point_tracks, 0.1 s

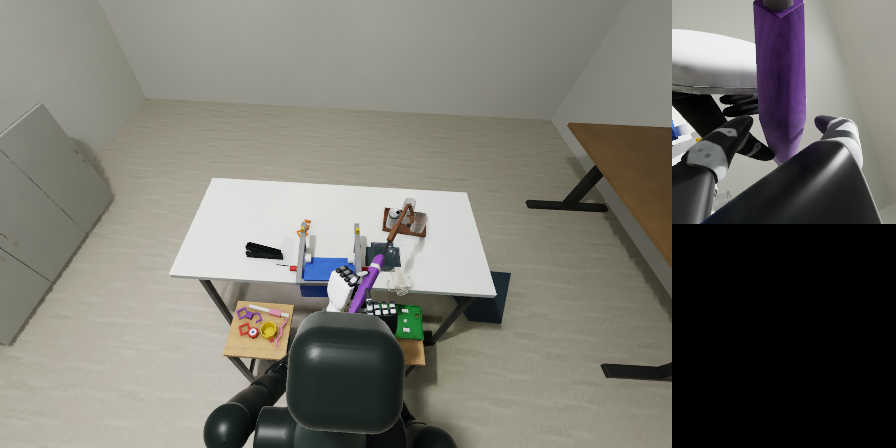R 82 201 884, -35 -88 31, 31 -43 -85, 49, tips 10 63 189, 26 129 188, 7 87 132, -14 98 127, -34 112 121. L 103 157 916, 88 -46 -6, -41 -71 -58, 29, tips 10 99 184, 1 136 195, 15 94 146, 37 102 140, 57 114 132. Camera 1134, 2 -62 -78
0: (380.5, 333.9, 0.846)
1: (359.5, 295.7, 0.913)
2: (368.8, 290.0, 0.855)
3: (0.010, 0.063, 0.189)
4: (0.026, 0.129, 0.188)
5: (0.007, 0.087, 0.132)
6: (-0.014, 0.098, 0.127)
7: (-0.034, 0.112, 0.121)
10: (335.0, 294.0, 0.923)
11: (367.4, 271.0, 0.902)
12: (372.9, 280.9, 0.930)
13: (0.010, 0.099, 0.184)
14: (0.001, 0.136, 0.195)
15: (0.015, 0.094, 0.146)
16: (0.037, 0.102, 0.140)
17: (0.057, 0.114, 0.132)

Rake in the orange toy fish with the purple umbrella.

0: (383.6, 339.7, 0.837)
1: (362.0, 300.8, 0.907)
2: (372.4, 295.0, 0.843)
3: (0.009, 0.064, 0.189)
4: (0.026, 0.128, 0.188)
10: (335.0, 294.0, 0.923)
11: (368.5, 273.0, 0.907)
12: (371.9, 279.1, 0.925)
